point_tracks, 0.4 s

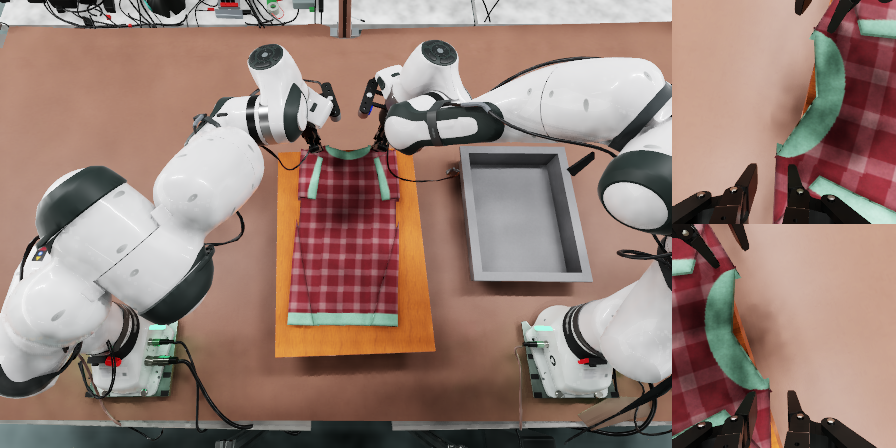R 110 -216 1063, -23 28 93, 27 -90 34, 29. L -50 -214 1067, 24 27 93, 26 91 -33, 29. Camera 1038, -1 -35 -94
0: (393.7, 118.9, 0.951)
1: (375.1, 150.4, 1.055)
2: (379.4, 134.9, 1.071)
10: (303.4, 120.5, 0.955)
11: (319.7, 151.4, 1.059)
12: (315.1, 136.0, 1.075)

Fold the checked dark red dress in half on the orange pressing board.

0: (394.9, 119.1, 0.949)
1: (376.1, 150.6, 1.053)
2: (380.4, 135.2, 1.069)
10: (302.6, 120.2, 0.951)
11: (319.3, 151.3, 1.055)
12: (314.7, 136.0, 1.071)
